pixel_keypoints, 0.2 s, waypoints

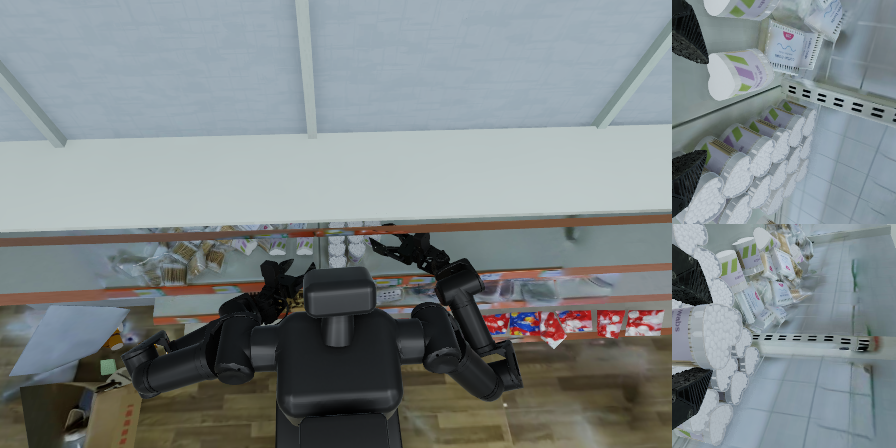R 133 31 1304, -76 -39 52, 62 -68 40, 53. L -111 129 1333, 39 -51 77, 91 10 -40, 78. Camera 1289, 0 -50 -87

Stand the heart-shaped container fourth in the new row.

R574537529539524530549506526 L454572490482550504454547499
